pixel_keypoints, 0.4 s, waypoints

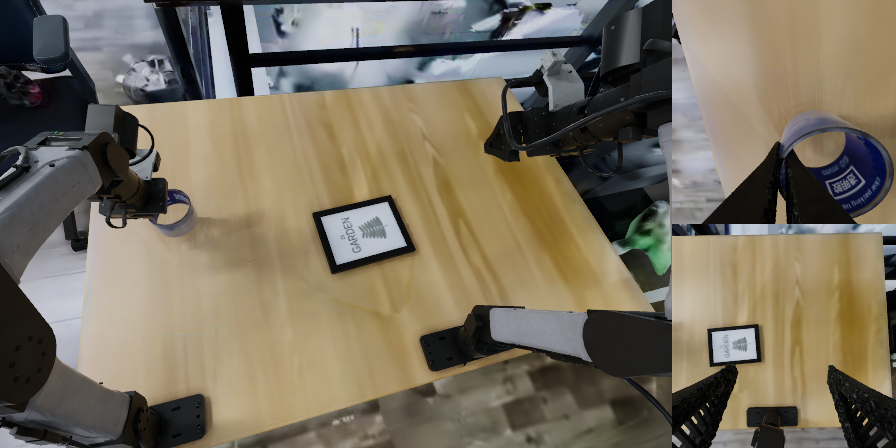R 293 -131 529, -21 -1 98, 97 -13 20, 94. L -367 -28 641, -21 24 95, 97 -4 22, 7. Camera 678, 12 -45 -89

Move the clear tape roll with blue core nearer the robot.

L312556354346568382335565388
